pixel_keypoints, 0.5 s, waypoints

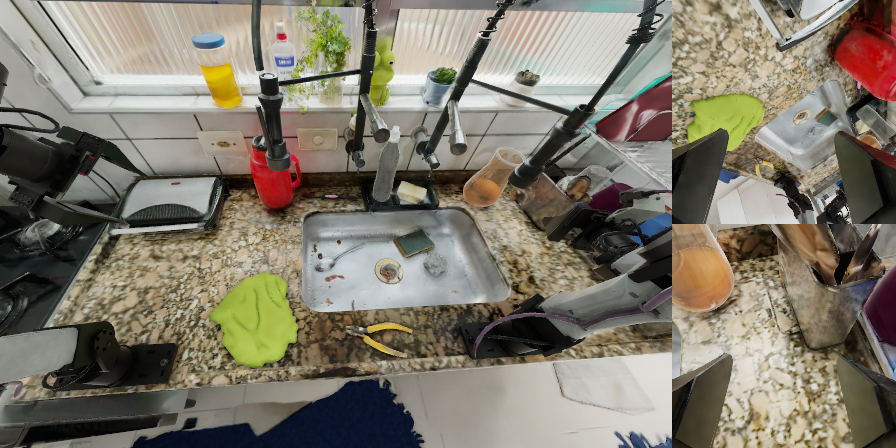R 585 -4 591, 14 -64 75, 99 15 -6, 86. L -380 -52 415, 11 23 97, 38 -91 17, 87. Camera 561, 3 -61 -79

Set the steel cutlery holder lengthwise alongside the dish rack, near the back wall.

done
